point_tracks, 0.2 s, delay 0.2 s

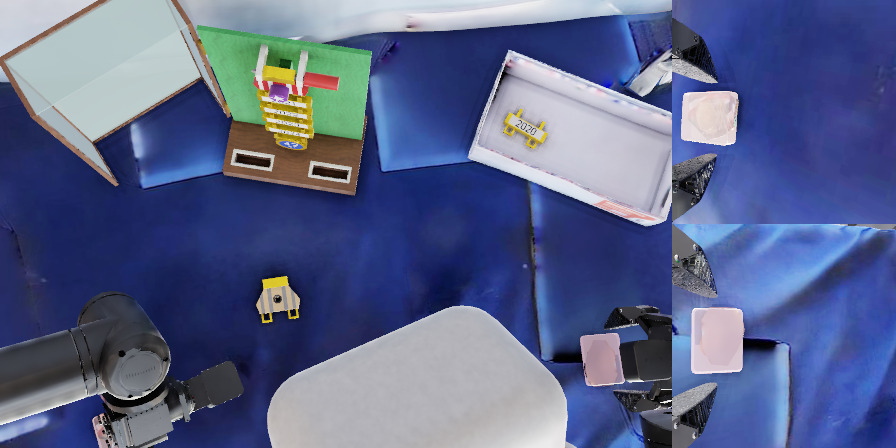R 396 196 1081, -32 20 93, -8 -98 18, 84. L -300 290 1082, -32 30 90, 38 91 -17, 72. Camera 1132, 0 -19 -98
0: (670.5, 356.7, 0.970)
1: (615.0, 396.6, 1.071)
2: (604.5, 323.4, 1.090)
10: (134.8, 419.3, 0.974)
11: (139.2, 455.1, 1.075)
12: (118.4, 394.6, 1.090)

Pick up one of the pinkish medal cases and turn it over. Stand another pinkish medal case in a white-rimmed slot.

0: (659.9, 356.8, 0.995)
1: (606.8, 396.8, 1.096)
2: (596.4, 323.1, 1.116)
10: (135.9, 419.9, 0.980)
11: (140.1, 456.1, 1.079)
12: (119.4, 395.2, 1.096)
